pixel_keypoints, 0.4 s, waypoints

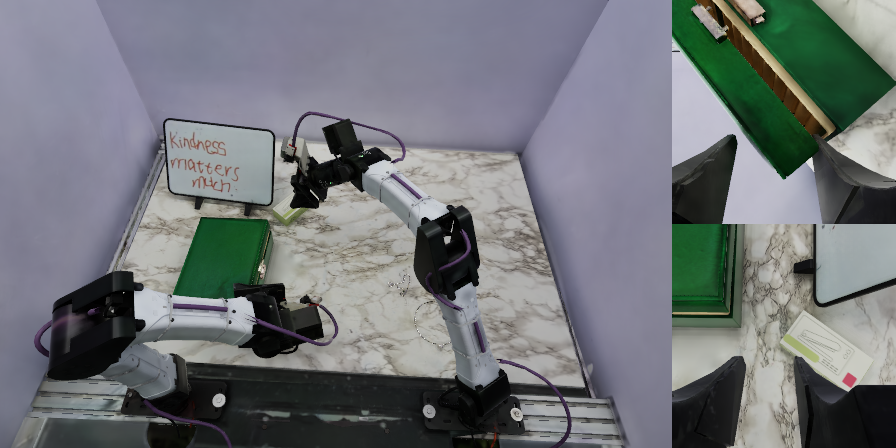R -99 -68 955, -86 20 47, 10 -83 54, 39. L -205 163 859, -27 -25 93, 3 96 27, 56. Camera 900, 3 -57 -82

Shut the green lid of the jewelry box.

R502440499457475497461443502 L411664482409647485406595483
